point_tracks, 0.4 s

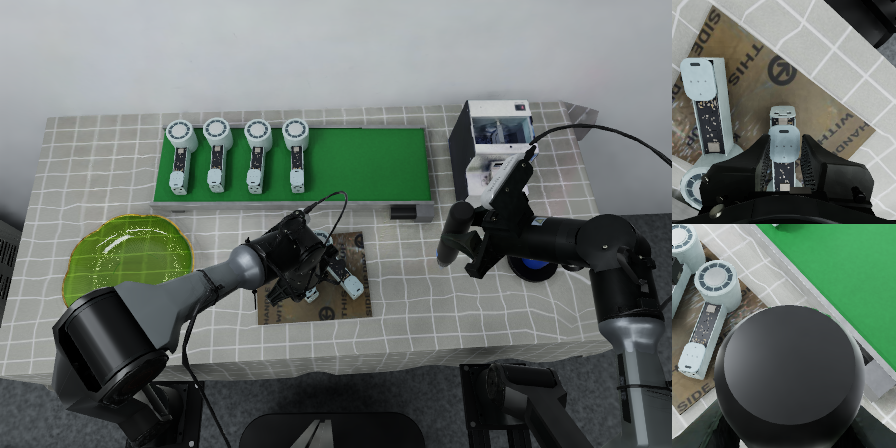R 183 6 663, -58 -9 81, 58 -74 33, 37. L -57 111 806, -1 38 92, -76 60 -25, 26. Camera 857, 1 -38 -92
0: (531.2, 236.7, 0.566)
1: (447.5, 241.8, 0.653)
2: (465.8, 214.1, 0.672)
10: (301.0, 265.2, 0.695)
11: (295.4, 292.2, 0.800)
12: (314.8, 276.5, 0.812)

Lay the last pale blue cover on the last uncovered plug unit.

0: (531.1, 236.7, 0.566)
1: (453.5, 232.7, 0.660)
2: (460.0, 222.9, 0.666)
10: (301.8, 268.5, 0.707)
11: (298.6, 292.7, 0.814)
12: (313.3, 280.7, 0.822)
